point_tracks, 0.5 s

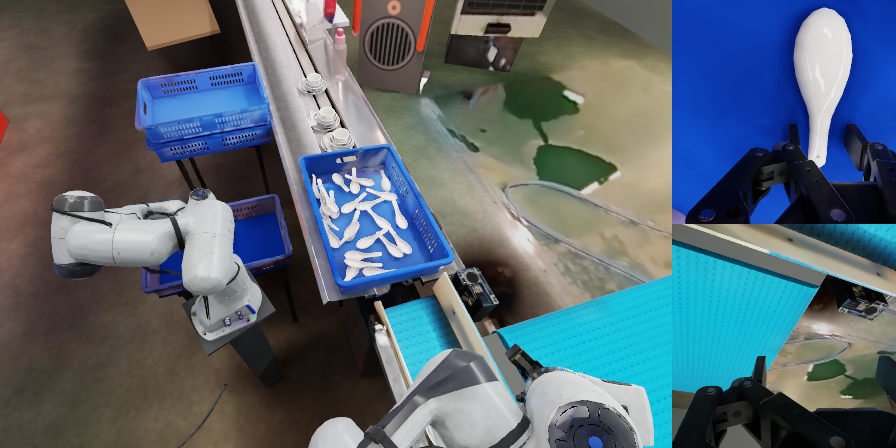R 368 277 599, 42 25 87, -59 -65 47, 88. L -476 96 1483, 1 59 80, 55 -67 49, 43. Camera 1051, 0 -59 -81
0: (554.9, 394.2, 0.494)
1: (573.7, 409.8, 0.573)
2: (519.0, 356.1, 0.625)
10: (218.8, 230.0, 1.387)
11: (231.8, 241.0, 1.499)
12: (221.5, 251.1, 1.468)

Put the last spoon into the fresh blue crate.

10: (217.1, 228.7, 1.374)
11: (226.6, 243.5, 1.475)
12: (223.3, 246.8, 1.465)
